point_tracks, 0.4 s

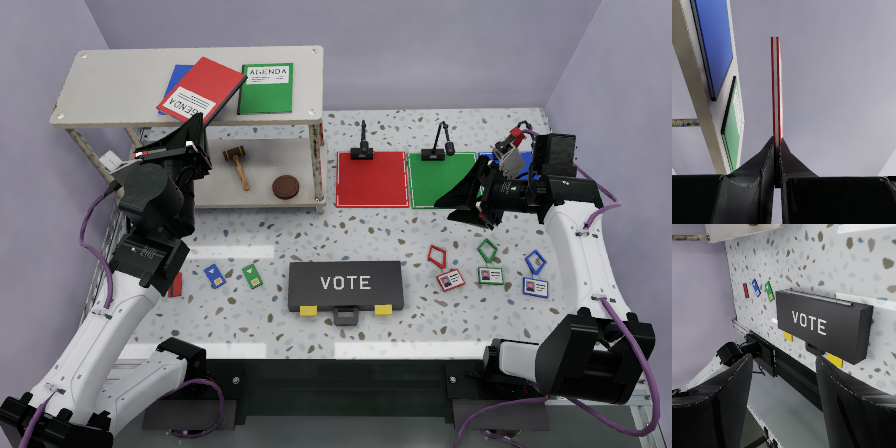R 212 -29 850, -71 -10 70, 60 44 67, 50. L -229 -170 739, -15 -89 43, -8 -42 -90, 5. Camera 964, -2 -49 -87
0: (510.6, 214.0, 0.767)
1: (440.1, 199.8, 0.827)
2: (456.0, 216.9, 0.874)
10: (197.5, 182.9, 0.688)
11: (193.4, 115.6, 0.728)
12: (198.9, 125.1, 0.750)

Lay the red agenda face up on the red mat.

0: (502.1, 202.8, 0.778)
1: (430.8, 186.6, 0.816)
2: (439.5, 209.2, 0.867)
10: (216.4, 195.3, 0.689)
11: (230.5, 125.5, 0.724)
12: (235.1, 132.6, 0.742)
